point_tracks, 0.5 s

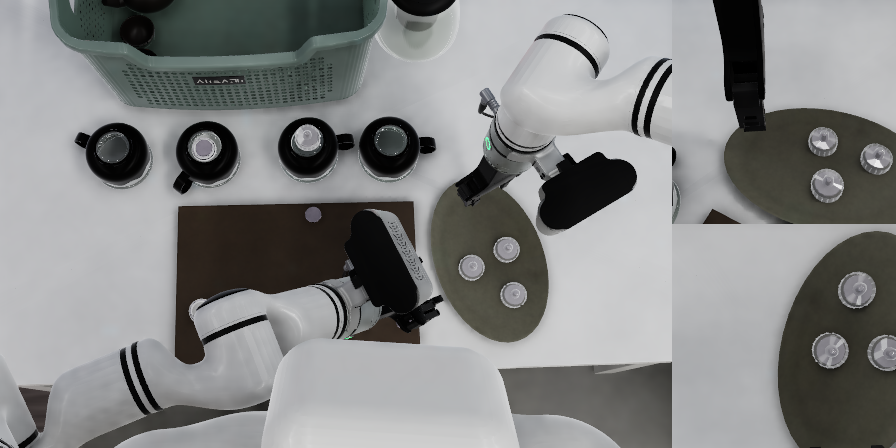R 175 -43 970, 0 24 97, -86 50 -13, 33. L 96 67 951, 54 -8 84, 45 87 -21, 38. Camera 1014, 0 -24 -97
0: (508.0, 153.6, 0.854)
1: (506.1, 175.9, 0.973)
2: (468.2, 198.5, 0.967)
10: (366.8, 299.7, 0.851)
11: (432.8, 305.9, 0.945)
12: (408.8, 261.1, 0.957)

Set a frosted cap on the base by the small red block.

0: (508.1, 153.5, 0.854)
1: (506.3, 175.7, 0.973)
2: (468.0, 198.6, 0.967)
10: (410.9, 283.3, 0.879)
11: (471.7, 291.2, 0.972)
12: (447.7, 247.4, 0.985)
